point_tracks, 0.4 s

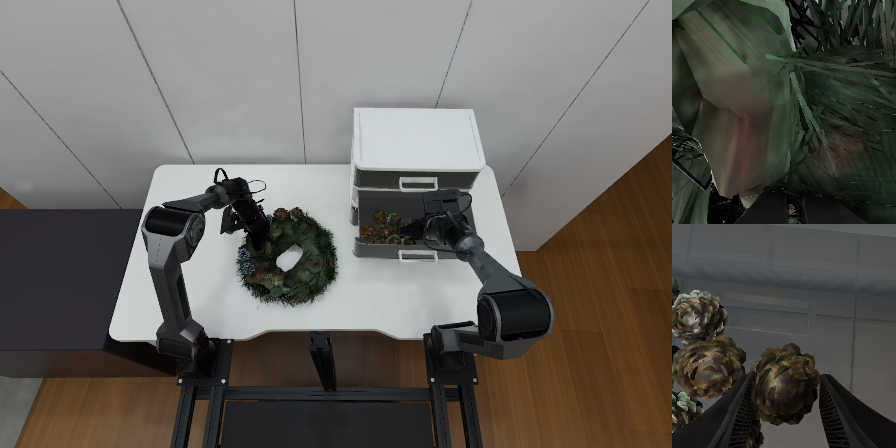R 233 11 1012, -5 2 100, 100 -8 5, 36. L -197 53 1104, 33 64 69, -12 -70 70, 2. Camera 1040, 1 -49 -87
0: (435.8, 227.5, 0.893)
1: (411.6, 228.9, 1.011)
2: (431.7, 227.2, 1.014)
10: (249.8, 215.4, 1.021)
11: (269.5, 239.4, 1.112)
12: (269.4, 244.7, 1.097)

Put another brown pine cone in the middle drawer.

0: (435.5, 227.7, 0.898)
1: (409.6, 228.2, 1.016)
2: (434.0, 226.2, 1.019)
10: (248.9, 222.5, 1.037)
11: (266.6, 247.2, 1.126)
12: (266.4, 252.8, 1.109)
